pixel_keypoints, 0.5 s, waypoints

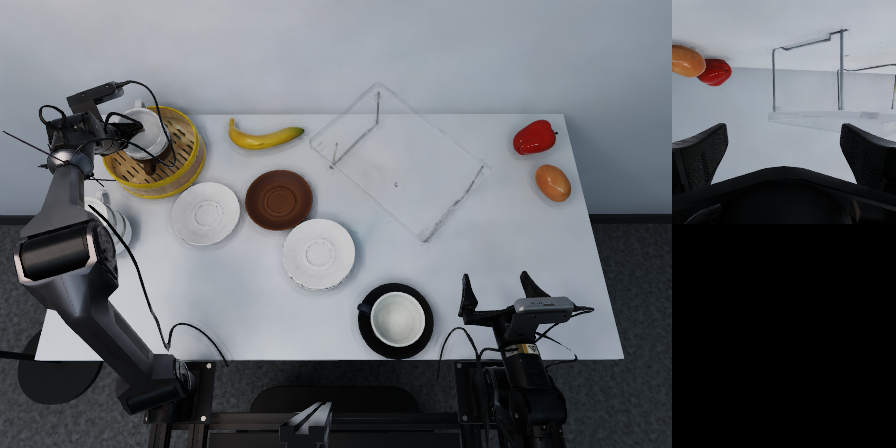R 291 103 753, -2 -76 64, -100 5 2, 100. L -468 -179 885, -21 -14 97, -91 39 -14, 7. Camera 881, 0 -37 -93

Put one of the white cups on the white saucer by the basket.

R678677500693581500625586500 L251351446268359453277353452
